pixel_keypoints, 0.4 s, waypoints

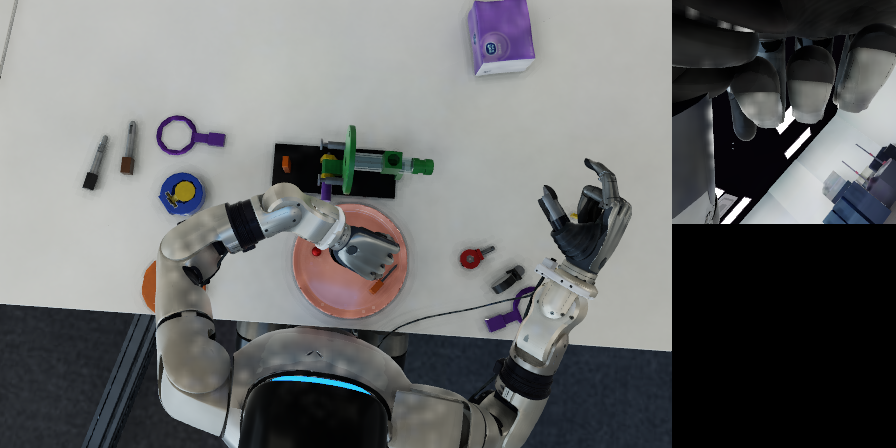R 287 -55 642, -45 -84 31, -69 55 47, 45, tips -16 -68 126, -15 -127 125, -1 -82 78, 13 -84 74, 29 -88 66. L 51 46 862, 2 9 100, 78 62 -7, 42, tips 18 62 135, 17 117 134, 20 80 83, 32 82 74, 44 86 63. Camera 899, 0 -12 -99

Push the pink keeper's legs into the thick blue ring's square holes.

R793559500758408498707457502t500499500i500501500r500500500 L533537525544560522514523522t500501500i500499500m500500500
